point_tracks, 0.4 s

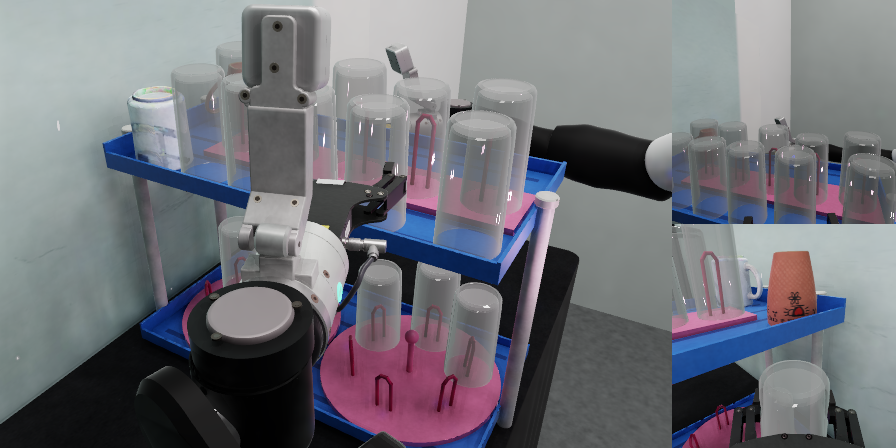R -29 -142 988, -95 14 -29, -32 -44 84, 57. L 6 -47 513, 18 -48 86, 98 9 -16, 71. Camera 631, 0 -87 -49
0: (385.7, 131.0, 1.023)
1: (325.9, 145.9, 0.956)
2: (311.9, 130.9, 1.020)
10: (312.3, 239.4, 0.410)
11: (395.9, 173.1, 0.505)
12: (291.0, 165.3, 0.520)

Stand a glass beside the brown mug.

0: (395.5, 68.8, 0.989)
1: (332.9, 79.7, 0.929)
2: (320.5, 69.7, 0.981)
10: (312.5, 239.3, 0.410)
11: (396.1, 173.0, 0.506)
12: (290.9, 165.2, 0.520)
